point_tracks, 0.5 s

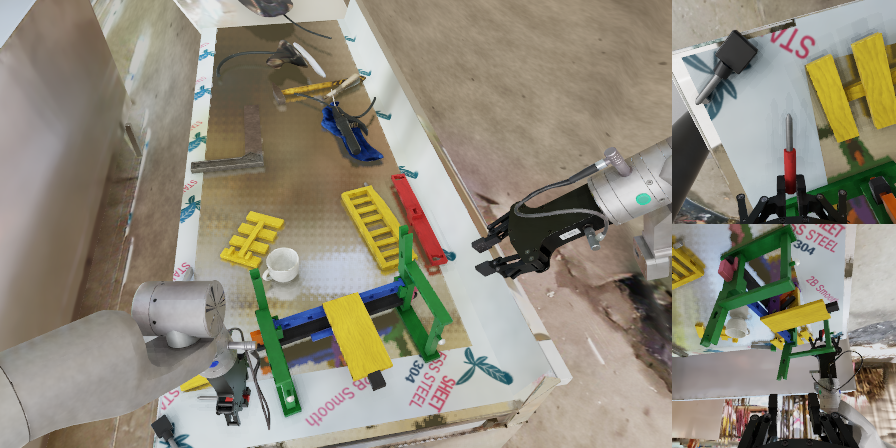R 188 38 524, -66 45 60, -9 75 -66, 29. L -144 263 649, 9 67 73, 5 -74 67, 10. Camera 694, 0 -68 -73
0: (587.5, 209.1, 0.452)
1: (485.6, 239.6, 0.540)
2: (491.4, 270.9, 0.508)
10: (219.1, 362.2, 0.561)
11: (243.8, 386.5, 0.659)
12: (239.9, 406.6, 0.639)

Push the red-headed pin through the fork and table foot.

0: (587.6, 209.0, 0.452)
1: (485.6, 239.3, 0.540)
2: (491.5, 271.1, 0.508)
10: (209.4, 341.2, 0.520)
11: (236.6, 374.0, 0.615)
12: (233.7, 387.7, 0.601)
